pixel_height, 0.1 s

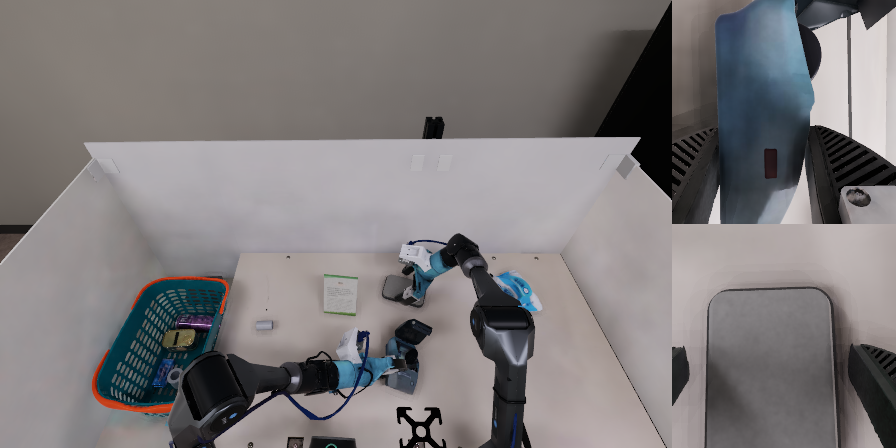R 182 886 612, -51 85 15, 33 3 94, 93. L 124 874 351, 78 55 29, 59 -80 -7, 45. Camera 1074, -2 71 70, 100 3 0

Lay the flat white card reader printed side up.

R398287166502500500501 L390369196500499501517
